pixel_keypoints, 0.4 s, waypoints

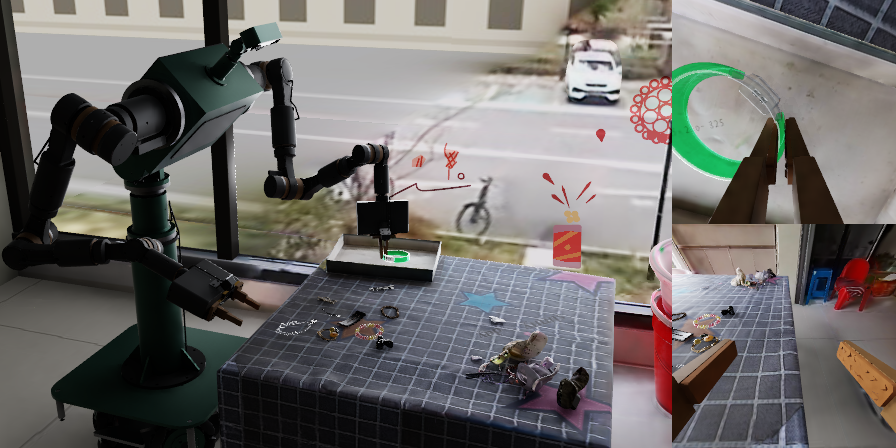R -187 183 1548, 87 46 -18, -35 31 -88, 72. L 132 83 2069, 3 100 9, -100 4 -8, 4. Camera 832, 0 -94 -34

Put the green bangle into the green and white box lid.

R361592499 L546487501540552501554550501
